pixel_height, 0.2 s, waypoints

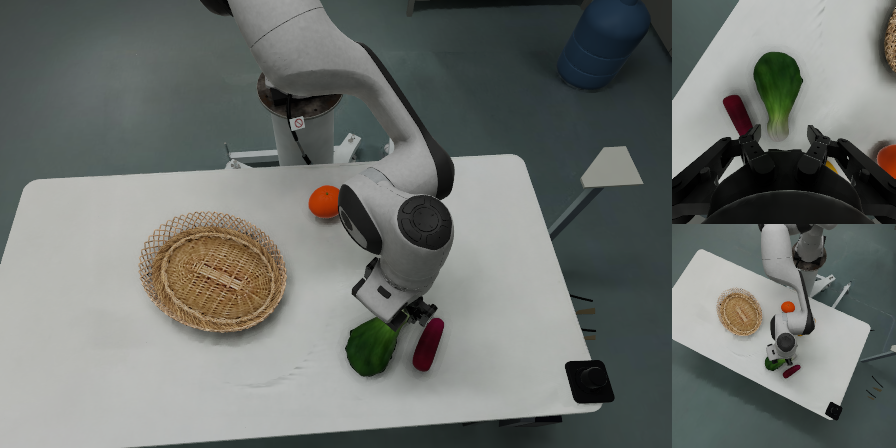R 116 806 265, 1 100 1, -73 0 68, 73. Camera 887, 1 88 47, 100 -1 0

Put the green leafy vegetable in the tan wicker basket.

R396315048500498500512
